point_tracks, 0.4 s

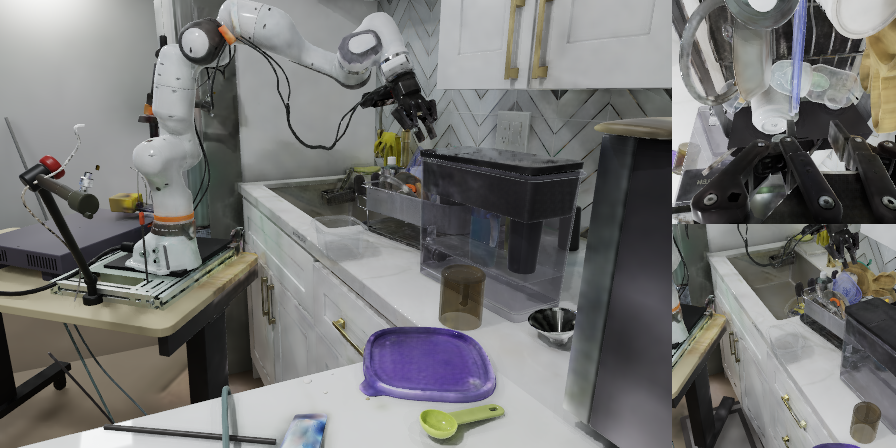R 232 -226 1218, 37 92 -11, 83 -27 49, 37. Camera 368, 0 -96 -27
0: (408.1, 94.6, 1.231)
1: (417.9, 138.3, 1.204)
2: (434.2, 134.3, 1.232)

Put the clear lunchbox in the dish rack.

0: (388.1, 86.5, 1.209)
1: (395.2, 131.7, 1.185)
2: (412.9, 128.0, 1.210)
